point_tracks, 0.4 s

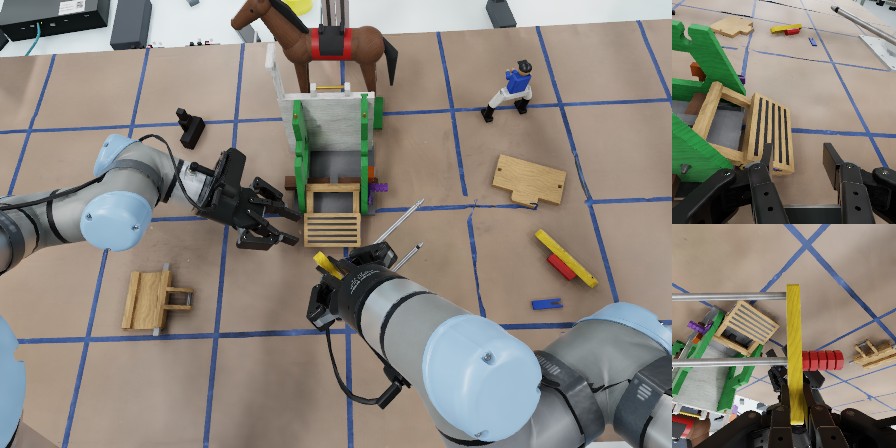R -8 61 581, -38 -16 91, -72 67 -18, 13. L -76 8 774, 85 35 40, -6 81 -58, 47. Camera 791, -5 -40 -91
0: (369.8, 297.7, 0.472)
1: (338.8, 260.7, 0.584)
2: (320.7, 277.7, 0.578)
10: (230.2, 203.8, 0.726)
11: (291.3, 244.1, 0.755)
12: (295.7, 213.3, 0.793)

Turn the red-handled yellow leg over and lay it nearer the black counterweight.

0: (369.7, 297.6, 0.472)
1: (335.2, 264.0, 0.583)
2: (324.4, 274.2, 0.580)
10: (233.5, 204.0, 0.710)
11: (294.2, 246.6, 0.729)
12: (302.4, 222.8, 0.755)
